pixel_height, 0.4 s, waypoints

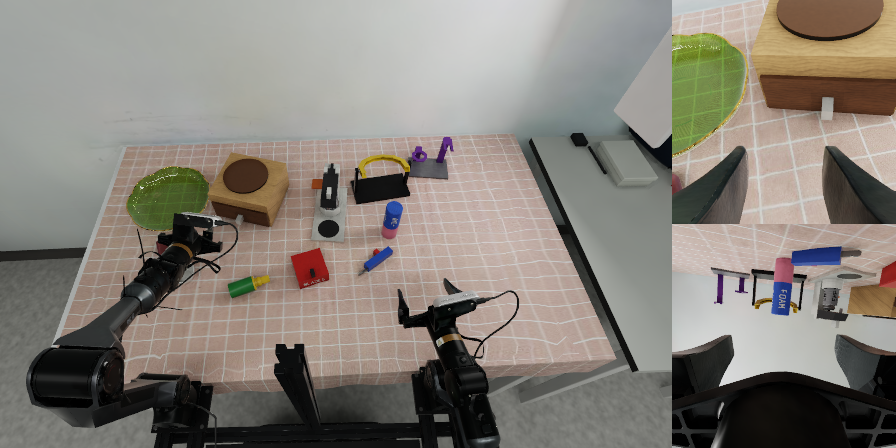R 204 796 350, -18 27 95, -97 10 -21, 102. L -335 793 506, 2 57 82, 99 11 -11, 40. Camera 950, 0 83 55, 100 0 0

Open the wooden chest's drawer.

L232224056487515489499
